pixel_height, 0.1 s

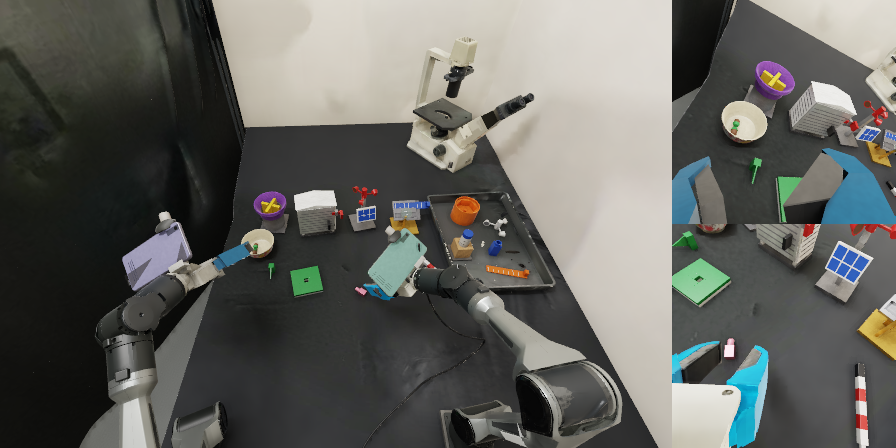R 106 789 467, -46 75 48, 68 -5 73, 40. L -262 589 444, 16 47 87, 88 -46 8, 126. Camera 858, -1 75 66, 100 1 0

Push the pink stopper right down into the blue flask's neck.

R375288060496493501501 L227247268500500500501
